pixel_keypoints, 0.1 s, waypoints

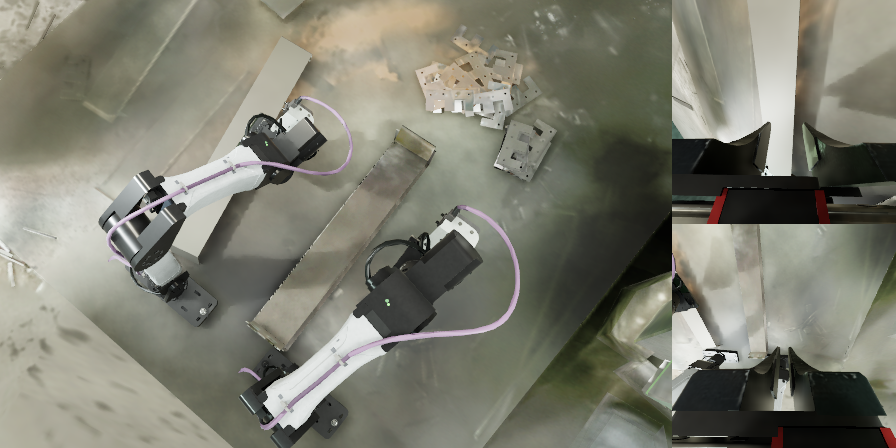R 115 89 1027, 20 -18 96, 80 60 -6, 13. L -168 -143 1315, -23 -38 89, 77 49 41, 51. Camera 1333, 0 -21 -98

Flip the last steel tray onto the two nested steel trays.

R567616488574571487588588485 L424425503430413504399383500
